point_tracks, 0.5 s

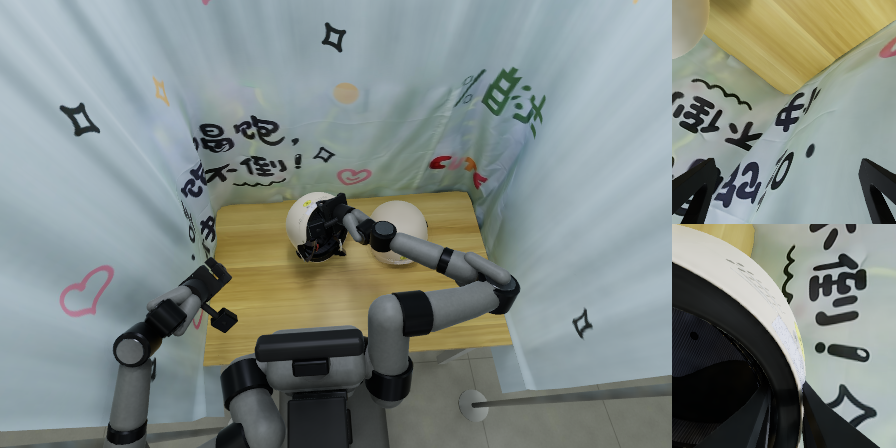R -47 -53 1077, -65 -27 71, -21 -84 -51, 19. L -305 135 858, -5 -12 99, -73 68 5, 89. Camera 1221, -2 -47 -88
0: (347.4, 216.3, 0.992)
1: (321.8, 211.6, 1.087)
2: (318.8, 200.5, 1.067)
10: (190.1, 296.5, 0.739)
11: (191.7, 295.9, 0.860)
12: (224.5, 265.1, 0.855)

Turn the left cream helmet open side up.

0: (335.8, 224.9, 0.975)
1: (312.6, 217.3, 1.071)
2: (309.2, 212.7, 1.059)
